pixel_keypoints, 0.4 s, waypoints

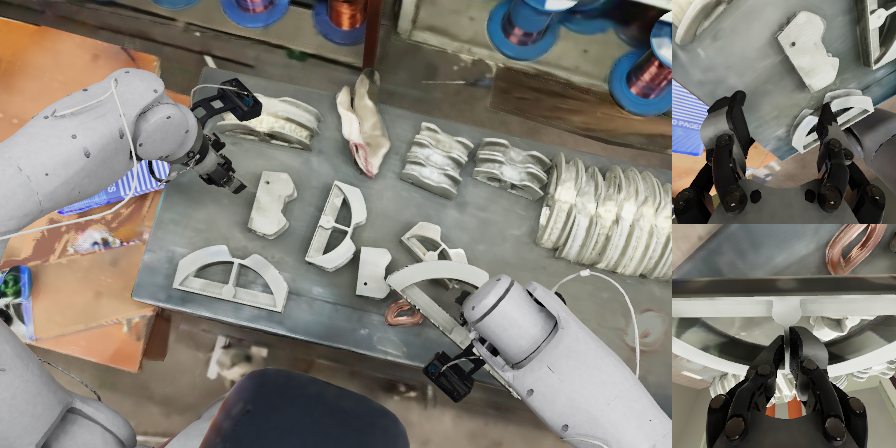R 218 142 981, 3 12 99, -75 -66 10, 5. L -179 -83 1009, 25 21 94, 67 67 -33, 67. Camera 1213, 0 -24 -97

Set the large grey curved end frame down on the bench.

R733646521712658517701648517 L355386500407450499373396501
